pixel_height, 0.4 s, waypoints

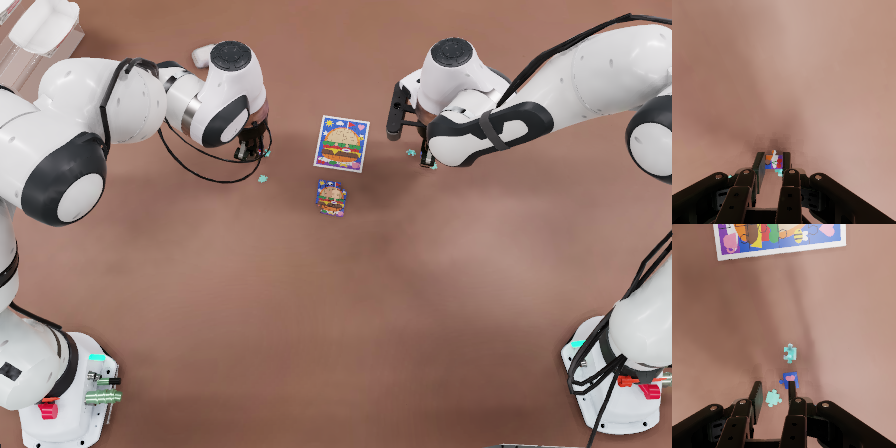R 199 1274 623, -1 100 -6, 20 6 98, 29. L -171 1277 639, 0 100 0, 33 0 94, 17. Camera 1302, 0 94 34, 100 0 0

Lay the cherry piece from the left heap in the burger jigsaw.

R424154021499498499501 L257150025500500500499
